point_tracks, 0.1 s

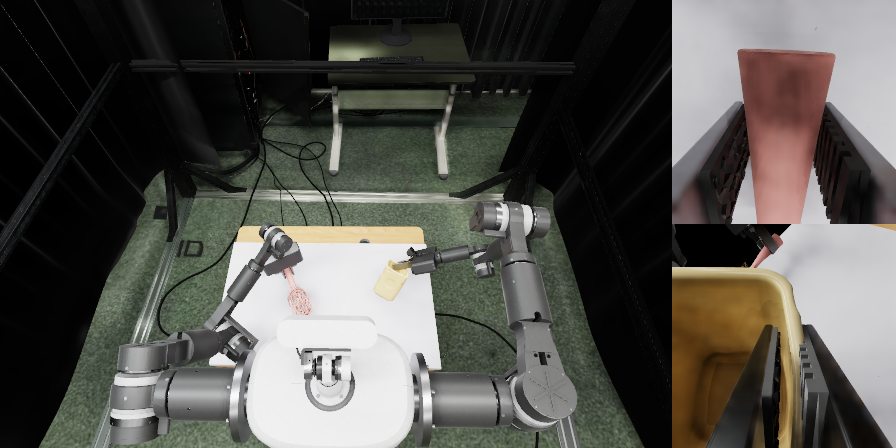R 214 148 1380, -90 23 36, 29 -27 92, 7. L -180 184 1476, 14 57 81, 91 -40 13, 27. Camera 1387, -3 -57 -82
0: (430.7, 259.4, 1.337)
1: (396.3, 267.7, 1.368)
2: (397.4, 264.8, 1.393)
10: (280.2, 256.8, 1.379)
11: (293.9, 270.3, 1.479)
12: (282.4, 275.5, 1.473)

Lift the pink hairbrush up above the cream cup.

0: (432.4, 261.0, 1.331)
1: (399.9, 271.0, 1.381)
2: (400.8, 267.5, 1.397)
10: (287.8, 255.5, 1.369)
11: (300.8, 270.3, 1.465)
12: (296.3, 273.3, 1.462)
